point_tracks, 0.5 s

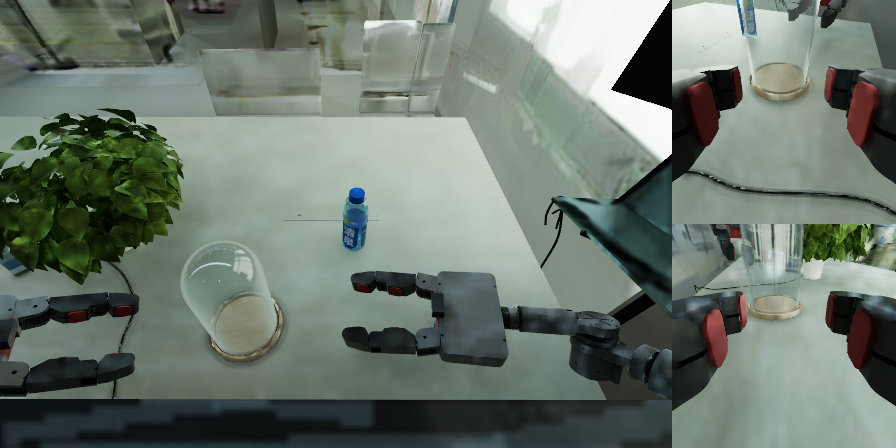R 40 181 691, -97 0 25, 17 -74 65, 106. L -403 211 621, 86 5 50, 31 72 -62, 106. Base. Head 0 49. Camera 747, 0 -66 -75
0: (411.8, 311.9, 0.661)
1: (350.6, 336.2, 0.650)
2: (358.4, 282.7, 0.732)
10: (47.2, 340.8, 0.561)
11: (125.5, 365.0, 0.582)
12: (131.2, 304.4, 0.660)
base: (0.000, 0.000, 0.000)
head: (-0.001, 0.849)

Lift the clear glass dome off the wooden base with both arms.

0: (398.2, 307.3, 0.662)
1: (338.6, 335.6, 0.652)
2: (345.0, 282.2, 0.734)
10: (59.4, 333.9, 0.571)
11: (134.7, 360.2, 0.590)
12: (141.2, 300.4, 0.669)
base: (0.001, -0.001, -0.001)
head: (-0.001, 0.848)
